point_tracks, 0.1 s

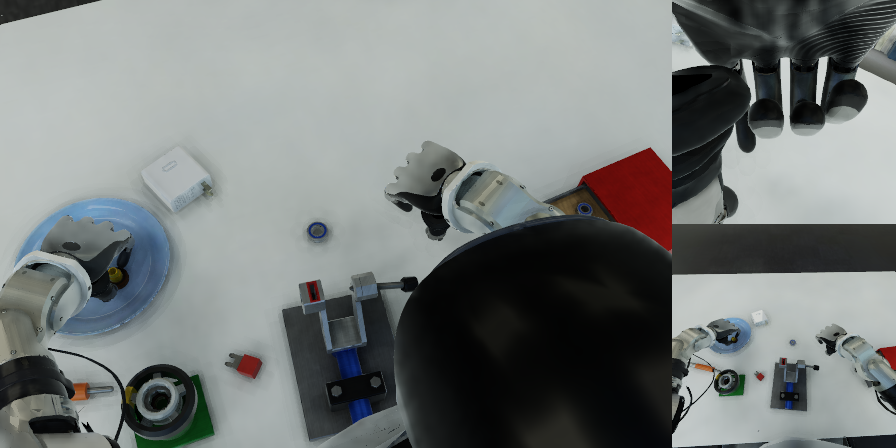R 97 -8 780, 7 49 87, 62 66 -42, 30, tips -6 -69 136, -7 -113 134, 5 -76 88, 19 -80 85, 30 -85 75. L -246 58 768, 1 51 86, 16 -85 50, 24, tips -2 78 134, -4 115 134, 7 79 84, 22 81 85, 36 82 77. Camera 714, 0 -50 -86
0: (426.0, 156.5, 0.676)
1: (406.8, 203.1, 0.791)
2: (436.4, 231.8, 0.770)
3: (-0.006, -0.069, 0.136)
4: (-0.007, -0.113, 0.134)
5: (0.005, -0.076, 0.088)
6: (0.019, -0.080, 0.085)
7: (0.030, -0.085, 0.075)
10: (80.4, 221.0, 0.665)
11: (121.7, 259.2, 0.779)
12: (109.1, 294.1, 0.757)
13: (-0.002, 0.078, 0.134)
14: (-0.004, 0.115, 0.134)
15: (0.007, 0.079, 0.084)
16: (0.022, 0.081, 0.085)
17: (0.036, 0.082, 0.077)

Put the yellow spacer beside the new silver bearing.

0: (491.0, 148.4, 0.667)
1: (464.7, 192.1, 0.784)
2: (490.3, 229.1, 0.759)
10: (81.3, 219.9, 0.666)
11: (118.4, 267.7, 0.774)
12: (112.5, 283.6, 0.764)
13: (0.000, 0.082, 0.132)
14: (-0.003, 0.108, 0.132)
